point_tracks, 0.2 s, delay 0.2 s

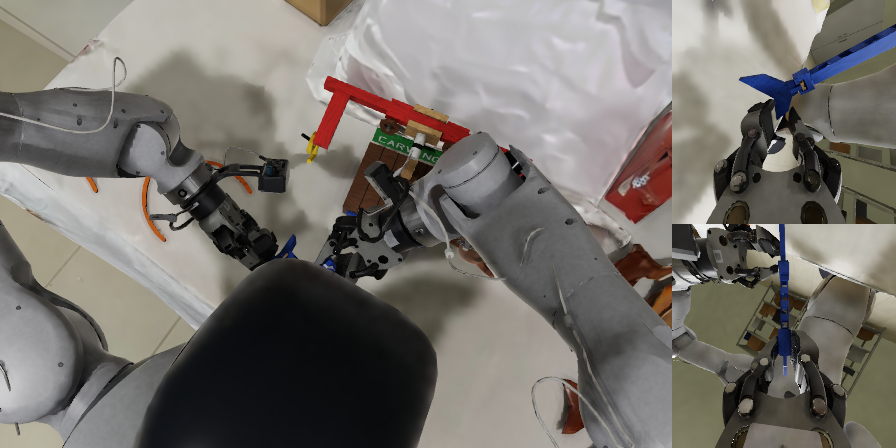R -14 54 1008, -75 40 53, 62 71 34, 16. L -108 58 1138, 61 71 34, -2 44 -90, 16. Camera 1221, 0 -23 -97
0: (397.8, 229.6, 0.944)
1: (316.3, 256.2, 1.002)
2: (333.4, 275.2, 1.014)
10: (208.1, 204.6, 1.098)
11: (261.5, 269.6, 1.122)
12: (264.0, 257.9, 1.154)

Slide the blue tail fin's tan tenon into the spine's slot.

0: (397.7, 229.6, 0.944)
1: (319.9, 260.3, 1.004)
2: (329.4, 270.9, 1.011)
10: (209.4, 206.1, 1.097)
11: (261.9, 274.0, 1.114)
12: (265.5, 257.2, 1.160)
